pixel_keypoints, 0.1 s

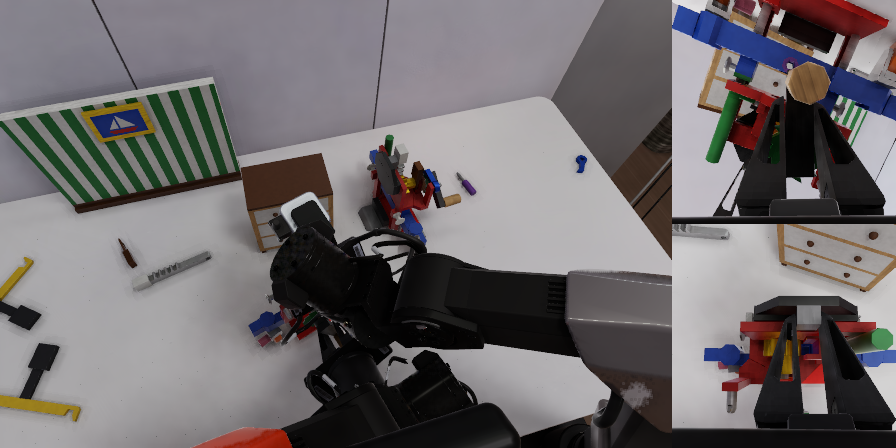R -43 45 567, -41 -21 89, 84 -46 29, 13. L -10 140 599, -34 -45 82, -76 65 5, 15. Camera 663, 0 -52 -85

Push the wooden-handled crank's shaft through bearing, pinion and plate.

R507598500460556503474546497 L524756495486659496497644495
